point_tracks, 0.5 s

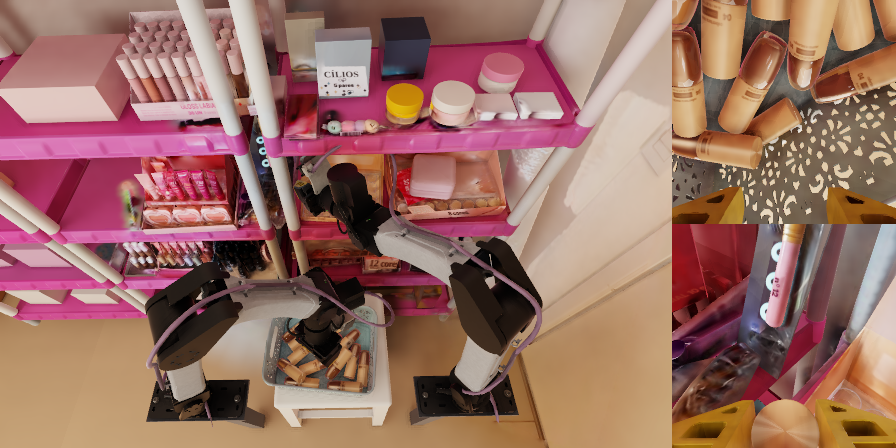R -68 -100 806, -60 -46 66, 75 -60 26, 27. L -39 302 819, 0 75 66, 75 43 -50, 36. Camera 742, -2 -55 -84
0: (337.8, 202.4, 0.728)
1: (298.3, 186.3, 0.800)
2: (314.0, 174.7, 0.813)
10: (317.2, 324.4, 0.740)
11: (327.9, 361.1, 0.805)
12: (310.6, 346.3, 0.833)

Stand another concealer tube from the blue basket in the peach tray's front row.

0: (337.6, 201.9, 0.733)
1: (300.6, 184.6, 0.807)
2: (311.7, 176.5, 0.816)
10: (326.2, 336.5, 0.737)
11: (323.9, 365.4, 0.817)
12: (316.2, 342.8, 0.846)
